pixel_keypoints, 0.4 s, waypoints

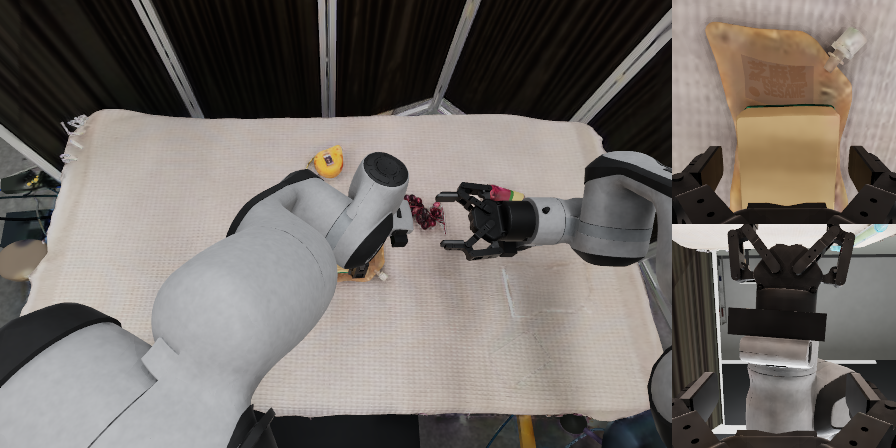R 196 -7 707, -100 -1 -1, 0 92 -39, 85. L 33 64 853, -12 44 89, 10 90 -43, 85. Camera 867, 1 -39 -92

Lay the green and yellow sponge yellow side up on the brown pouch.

R670495499602455501609536498 L527488426519566430512493438
